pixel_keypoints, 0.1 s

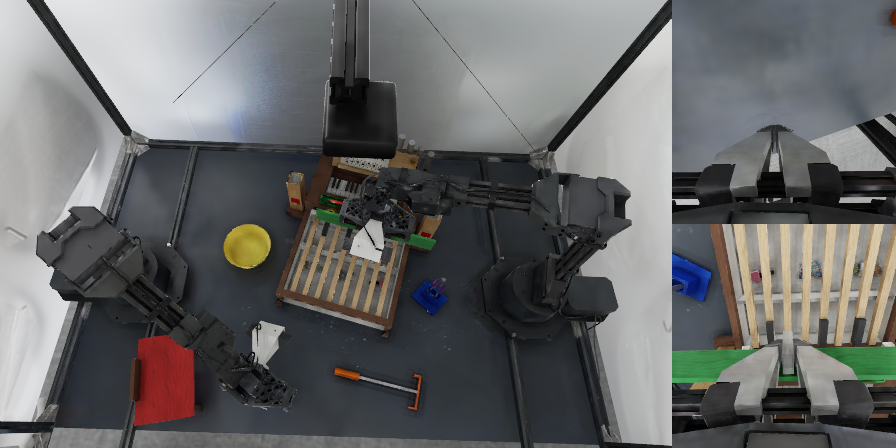R 81 24 897, -5 50 86, -96 -26 10, 10. L -149 376 874, 15 56 82, 94 17 -29, 0. Camera 998, 2 -43 -90

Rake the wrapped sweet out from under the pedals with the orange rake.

R544472500541518501532514499 L422717528441747519432743518
